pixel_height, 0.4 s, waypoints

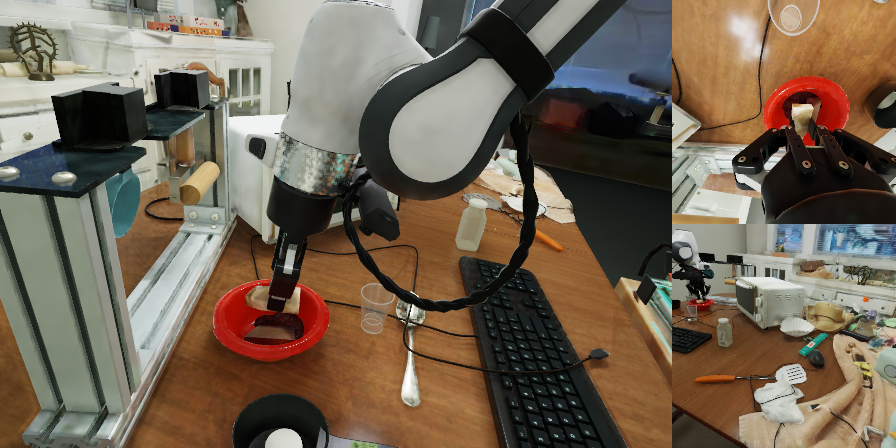R -45 309 396, -17 99 0, 3 1 -100, 27. Camera 374, 5 45 89, 99 -10 0

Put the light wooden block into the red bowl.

R274309042499500501514
